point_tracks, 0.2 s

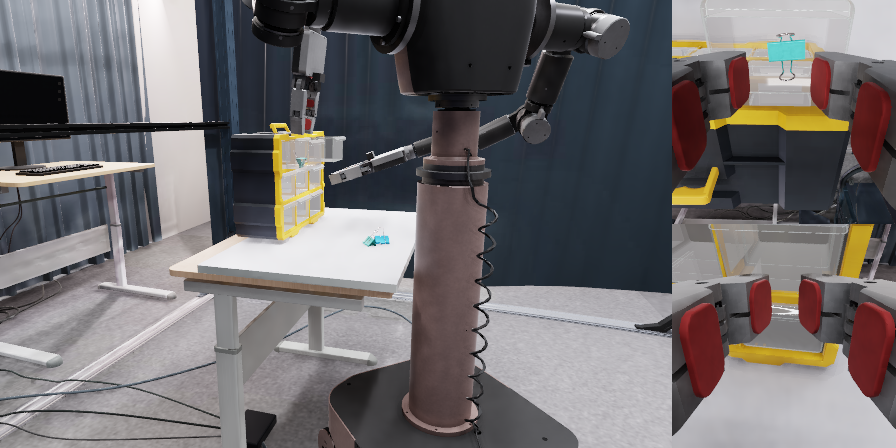R -11 -157 1567, -93 30 23, 17 -20 96, 26. L -97 -266 1292, -13 95 28, -32 23 -92, 51. Camera 355, 0 -97 -23
0: (365.3, 167.7, 1.539)
1: (331.5, 179.6, 1.545)
2: (333.9, 178.2, 1.589)
10: (306.5, 87.7, 1.259)
11: (297.0, 131.6, 1.260)
12: (306.8, 130.7, 1.325)

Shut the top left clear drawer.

10: (307.3, 82.9, 1.255)
11: (298.0, 127.0, 1.257)
12: (307.7, 126.1, 1.322)
